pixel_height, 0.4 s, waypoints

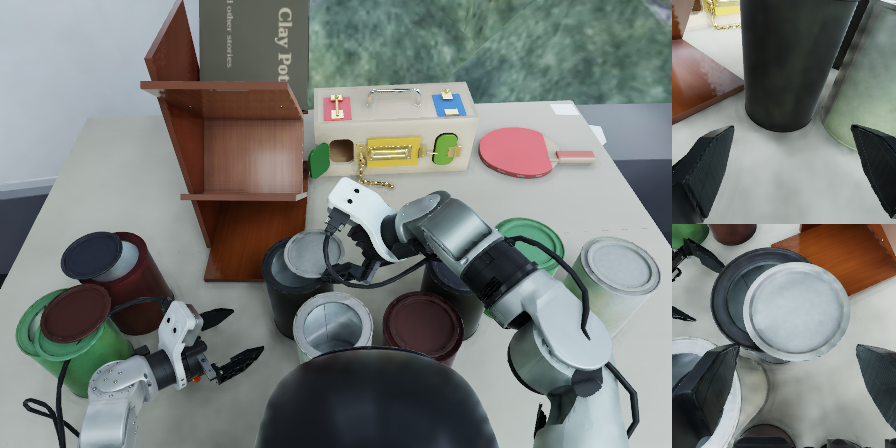R -9 513 386, -65 70 29, 43 4 90, 80. L -153 600 318, 77 26 59, 63 -11 -77, 81. Camera 674, -2 76 65, 100 3 0

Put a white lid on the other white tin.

R339255158502499499501 L242331074
